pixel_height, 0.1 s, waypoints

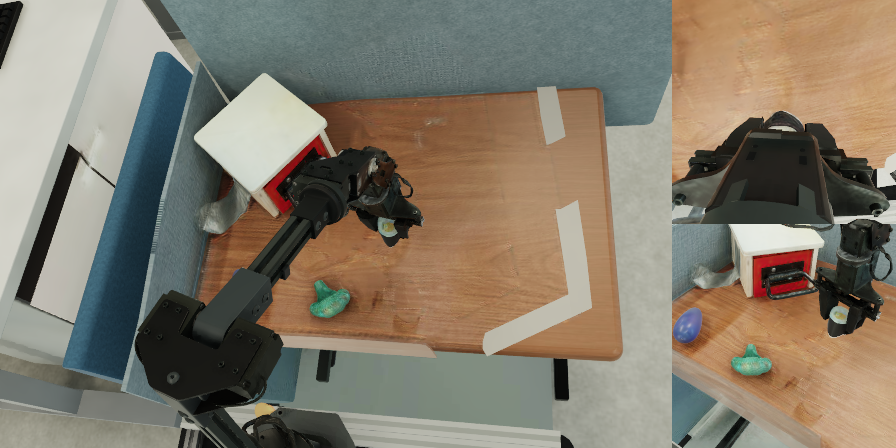R -104 680 323, -1 100 1, 94 1 -33, 31. Camera 765, -23 87 43, 97 25 0

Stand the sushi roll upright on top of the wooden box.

R364207093499508500487
